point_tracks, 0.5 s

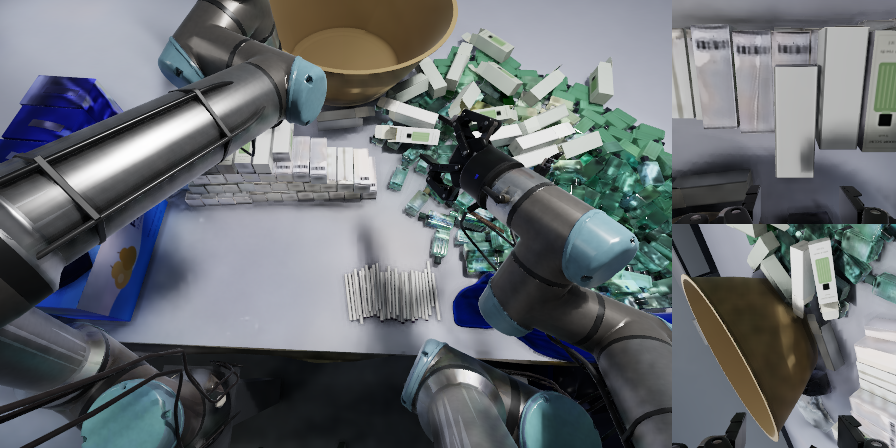R 174 -151 564, -36 -60 71, -32 80 51, 67. L -130 -275 715, 1 17 99, -100 1 1, 59. Camera 750, -2 -42 -91
0: (481.7, 171.4, 0.479)
1: (447.2, 114.7, 0.542)
2: (423.5, 160.8, 0.587)
10: (265.3, 65.3, 0.597)
11: (260.1, 100.8, 0.715)
12: (295.4, 100.5, 0.714)

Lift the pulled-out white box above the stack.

0: (463.4, 171.5, 0.505)
1: (423.6, 115.9, 0.558)
2: (408.5, 161.3, 0.610)
10: (269.9, 77.3, 0.636)
11: (264.1, 109.1, 0.754)
12: (297.7, 108.8, 0.754)
